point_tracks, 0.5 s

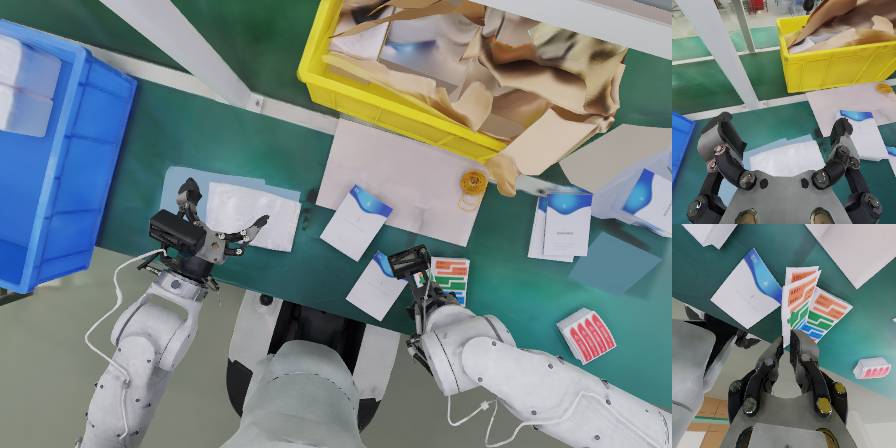R 177 143 680, 2 -11 99, 93 -36 -6, 8. L -174 -47 575, 42 -89 19, 90 44 4, 120. Camera 782, -1 10 -100
0: (442.1, 318.5, 0.560)
1: (418.2, 298.0, 0.680)
2: (431.4, 293.0, 0.679)
10: (197.0, 260.5, 0.551)
11: (270.4, 214.2, 0.578)
12: (194.5, 177.5, 0.572)

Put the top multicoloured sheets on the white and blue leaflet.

0: (402.1, 319.1, 0.580)
1: (386.6, 299.5, 0.700)
2: (397.1, 294.2, 0.698)
